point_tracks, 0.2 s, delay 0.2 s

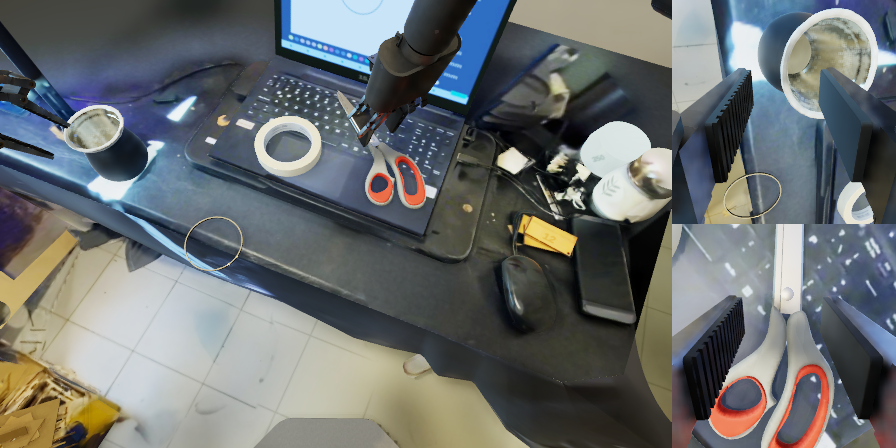R 62 -140 577, -12 21 97, 87 -45 20, 42. L -371 -113 496, 13 13 98, 41 -91 6, 37. Camera 546, 0 -41 -91
0: (400.6, 86.0, 0.460)
1: (360.2, 138.8, 0.571)
2: (395.0, 122.1, 0.583)
10: (-59.0, 92.4, 0.378)
11: (57.4, 115.9, 0.498)
12: (37.3, 155.7, 0.494)

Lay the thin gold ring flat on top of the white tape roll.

0: (444.6, 85.6, 0.424)
1: (391.1, 142.2, 0.533)
2: (428.4, 124.0, 0.547)
10: (-58.8, 92.6, 0.379)
11: (57.8, 115.6, 0.498)
12: (37.1, 156.2, 0.495)
